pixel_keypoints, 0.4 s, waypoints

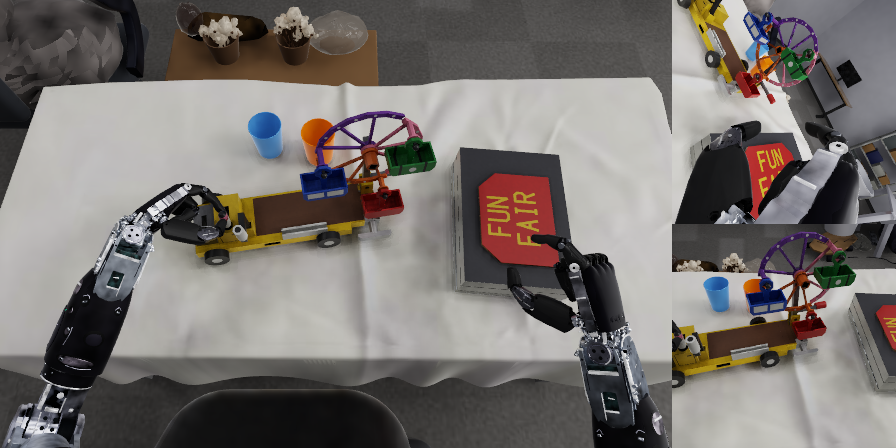R 257 44 608, -60 -60 52, 37 -79 -49, 47, tips 28 6 146, 17 74 142, 2 26 75, -14 30 76, -32 34 79. L -184 -12 740, 86 8 51, -18 -89 43, 12, tips -16 31 138, -5 67 135, 6 33 70, 22 35 69, 39 39 69. Camera 772, 0 -42 -91

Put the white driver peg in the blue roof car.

R770643500674578502705518498t500501500i500499500m500500500 L308456457388458457389475463
